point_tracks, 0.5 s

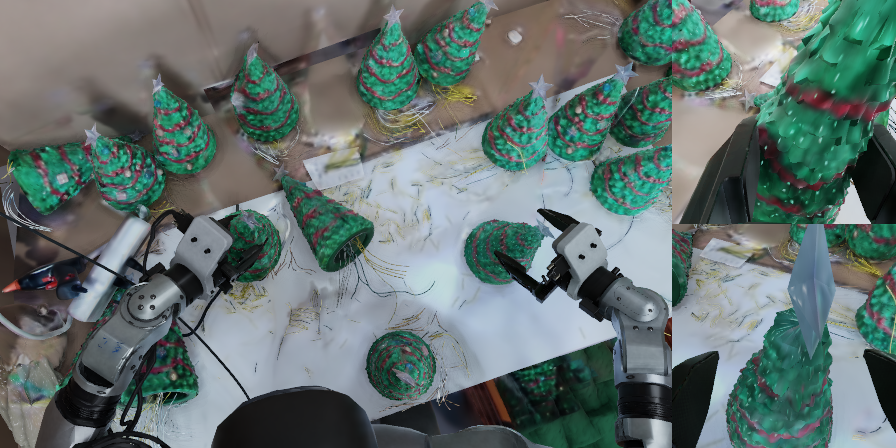R 259 16 750, -60 -54 59, 75 -65 16, 81. L -115 11 717, 58 -53 62, 75 65 -15, 42. Camera 855, 0 -22 -97
0: (600.4, 288.6, 0.679)
1: (497.9, 259.4, 0.742)
2: (548.6, 211.7, 0.758)
10: (179.6, 286.6, 0.643)
11: (265.7, 247.4, 0.713)
12: (231.8, 217.1, 0.722)

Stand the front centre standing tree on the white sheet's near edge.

0: (594.3, 286.8, 0.684)
1: (513.2, 239.5, 0.754)
2: (523.1, 230.2, 0.758)
10: (183.0, 314.2, 0.634)
11: (277.0, 297.0, 0.695)
12: (272.2, 282.3, 0.700)
